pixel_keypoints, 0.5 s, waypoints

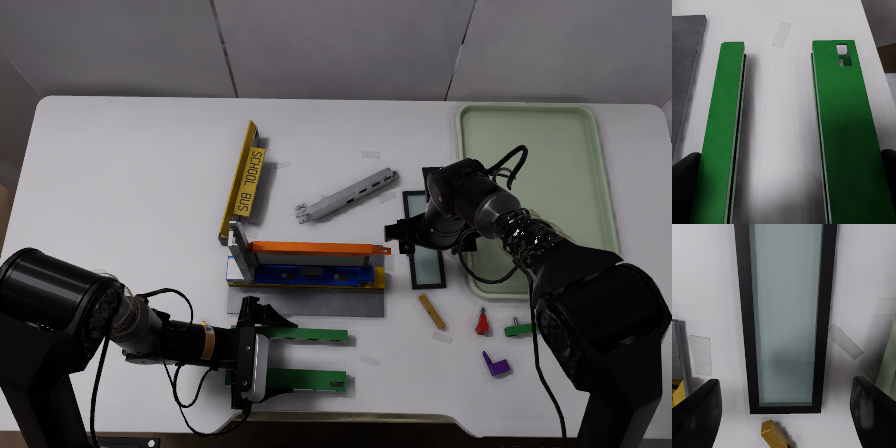R 154 36 927, 0 38 93, 100 -5 2, 67. L -78 207 890, 78 25 57, -5 94 -35, 93. Camera 929, 1 -37 -93

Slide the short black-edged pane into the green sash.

R608490500566535500622531500 L379689503447739511450669495
